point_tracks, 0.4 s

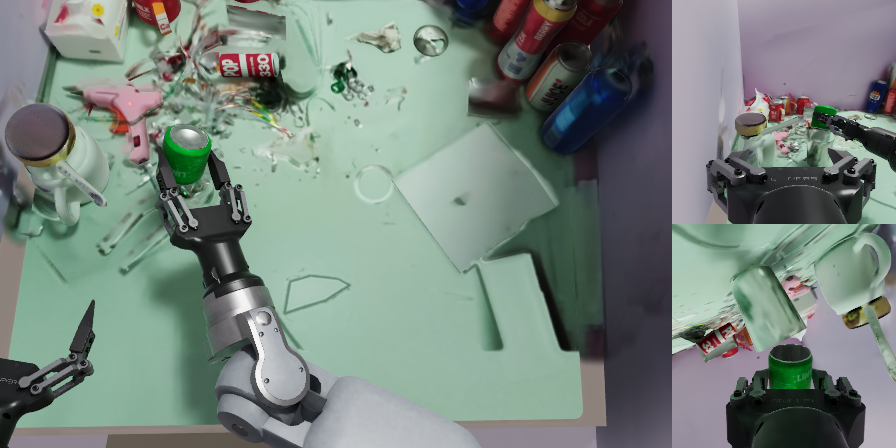R -179 -84 754, -37 -88 30, -81 15 -56, 54. L -302 70 657, 14 -83 54, 99 17 0, 102. Camera 843, 6 -27 -96
0: (216.2, 243.1, 0.718)
1: (213.7, 150.7, 0.775)
2: (154.4, 155.9, 0.733)
10: (-5.7, 405.3, 0.592)
11: (102.4, 301.2, 0.657)
12: (-13.5, 281.4, 0.657)

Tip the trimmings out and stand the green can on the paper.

0: (213.6, 237.3, 0.693)
1: (203.8, 146.0, 0.752)
2: (157.0, 143.6, 0.708)
10: (-5.7, 405.2, 0.592)
11: (102.5, 301.1, 0.657)
12: (-13.4, 281.3, 0.657)
